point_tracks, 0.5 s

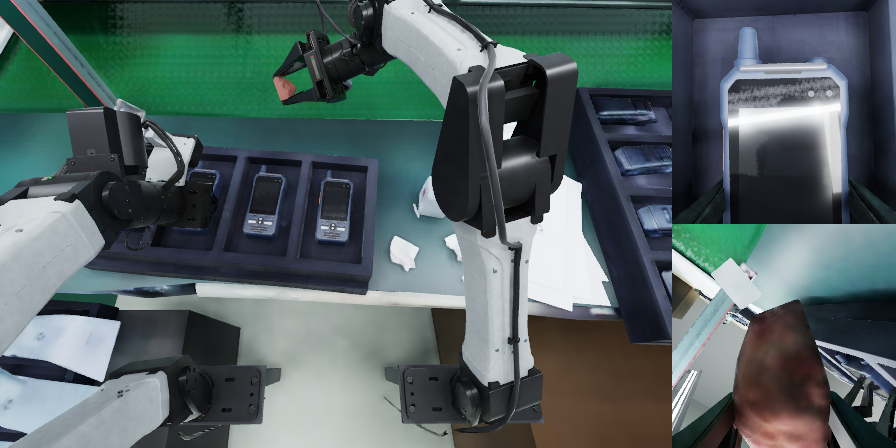R -85 -233 537, -88 20 42, 31 92 22, 42. L -235 -37 529, 4 -9 100, 99 10 -3, 54. Camera 546, 1 -40 -92
0: (349.4, 57.7, 0.486)
1: (279.5, 68.6, 0.530)
2: (292.3, 105.8, 0.544)
10: (151.8, 203.3, 0.409)
11: (218.0, 203.9, 0.527)
12: (174.7, 199.5, 0.530)

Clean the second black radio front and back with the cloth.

0: (349.8, 44.0, 0.460)
1: (279.3, 67.9, 0.505)
2: (283.7, 80.8, 0.510)
10: (91.7, 150.1, 0.318)
11: (181.3, 160.8, 0.434)
12: (159.2, 161.4, 0.438)
